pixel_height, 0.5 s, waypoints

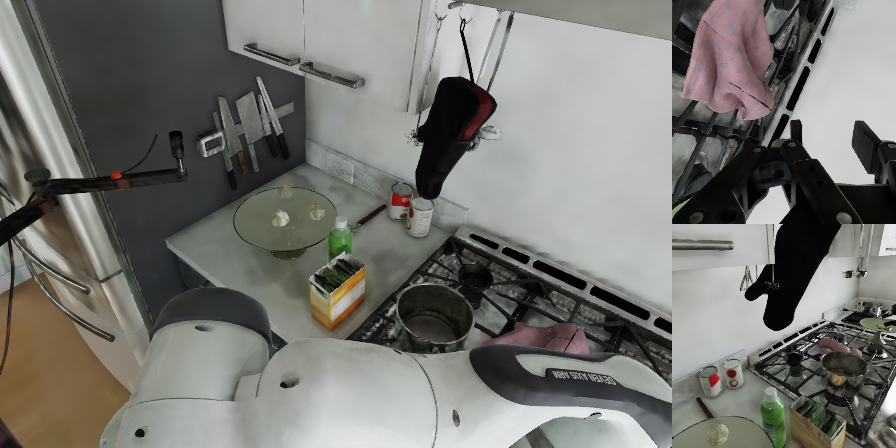R 404 640 398, 27 44 85, -13 -86 49, 42. Camera 892, 1 63 78, 100 -2 0

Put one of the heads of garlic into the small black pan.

R491306262486462482501
